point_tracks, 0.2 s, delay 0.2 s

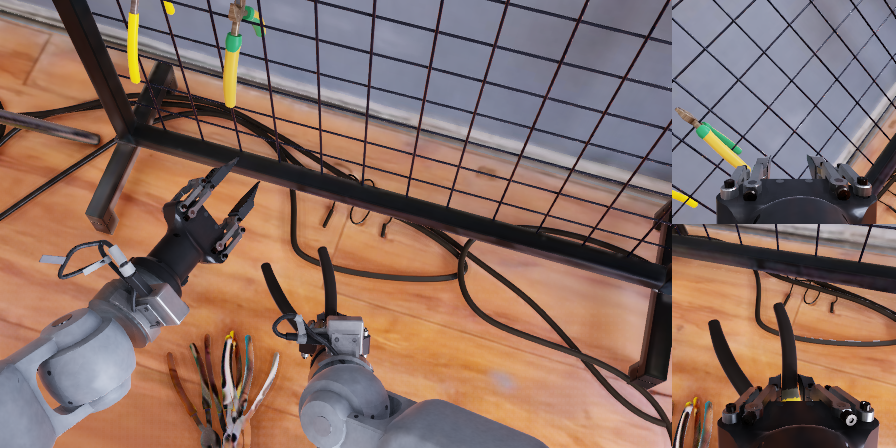R -8 131 1189, -6 -24 97, 100 2 6, 18. L -112 -59 1015, 48 -68 56, 53 73 43, 40. Camera 1254, 0 -40 -92
0: (335.4, 348.3, 1.073)
1: (317.4, 315.6, 1.188)
2: (343.7, 316.0, 1.190)
10: (186.4, 243.5, 0.948)
11: (257.7, 193.9, 1.028)
12: (229.3, 156.5, 1.002)

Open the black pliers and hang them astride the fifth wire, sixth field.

0: (347.4, 324.8, 1.055)
1: (324.0, 292.8, 1.167)
2: (338.1, 291.3, 1.170)
10: (191.0, 276.1, 0.972)
11: (260.9, 226.0, 1.053)
12: (243.2, 190.3, 1.015)
